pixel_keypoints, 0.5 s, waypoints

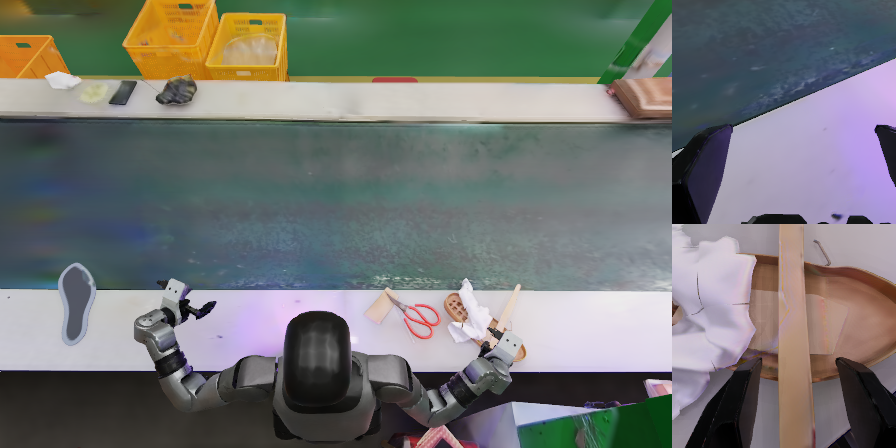R 442 349 978, 39 -6 92, 80 51 -31, 42. L -372 201 966, 41 -24 88, 88 35 -31, 81. Camera 1052, 1 -56 -83

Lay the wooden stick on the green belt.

R656714525651682517660691528
